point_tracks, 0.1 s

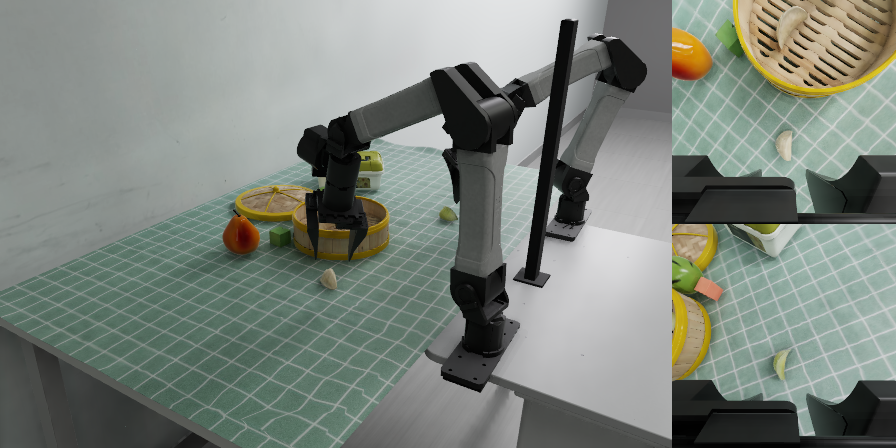R 312 -63 1440, -38 66 64, 80 -10 59, 62. L -6 58 1154, -14 78 61, 99 6 15, 62. Camera 594, 0 -91 -41
0: (495.1, 160.7, 1.363)
1: (455.4, 198.9, 1.416)
2: (478.6, 196.3, 1.464)
10: (342.0, 204.1, 1.081)
11: (354.1, 255.3, 1.161)
12: (311.7, 253.3, 1.148)

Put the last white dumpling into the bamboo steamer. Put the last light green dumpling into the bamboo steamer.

0: (492.2, 160.9, 1.368)
1: (451.2, 197.9, 1.419)
2: (474.8, 196.6, 1.468)
10: (341.9, 204.1, 1.081)
11: (354.1, 255.3, 1.161)
12: (311.8, 253.3, 1.149)
